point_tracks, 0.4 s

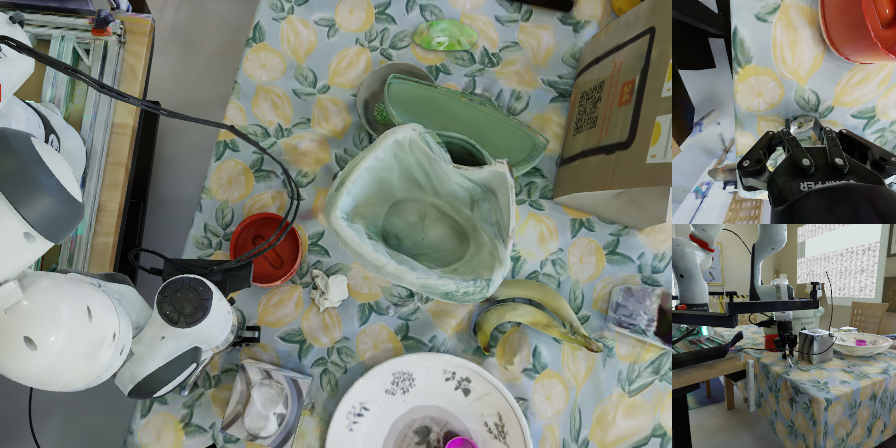R -189 201 1234, 0 31 95, 100 3 -1, 45. Camera 1265, 0 -14 -99
0: (213.5, 329.9, 1.120)
1: (206.0, 341.0, 1.234)
2: (243.9, 342.2, 1.233)

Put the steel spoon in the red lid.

0: (211.5, 294.9, 1.029)
1: (217.1, 309.2, 1.144)
2: (232.3, 307.0, 1.145)
